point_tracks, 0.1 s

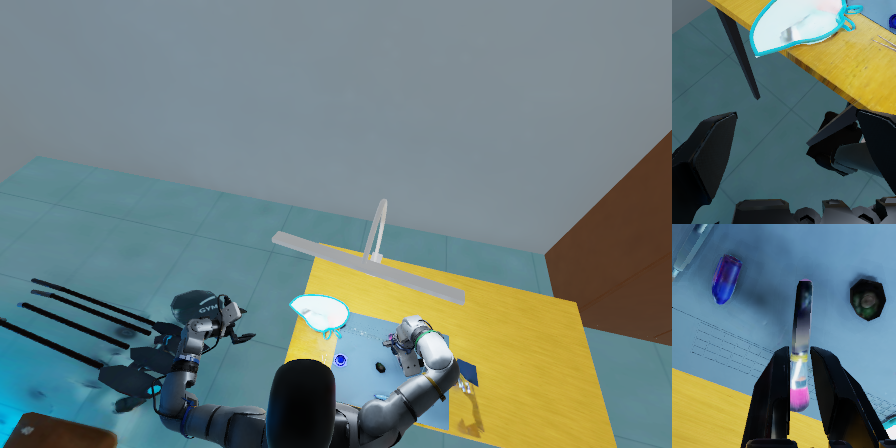R 198 412 980, -1 62 78, -97 19 -16, 15. L -278 313 955, 66 12 74, 50 67 -55, 82. Camera 1079, 2 -62 -78
0: (404.0, 339.0, 0.886)
1: (402.2, 349.9, 0.983)
2: (392.2, 352.6, 0.977)
10: (211.0, 328.6, 0.866)
11: (253.4, 337.5, 0.927)
12: (242.5, 310.0, 0.982)

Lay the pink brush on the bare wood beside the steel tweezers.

0: (403.6, 339.1, 0.886)
1: (399.5, 350.7, 0.981)
2: (393.8, 352.2, 0.978)
10: (211.0, 328.6, 0.866)
11: (253.5, 337.5, 0.927)
12: (242.6, 309.9, 0.983)
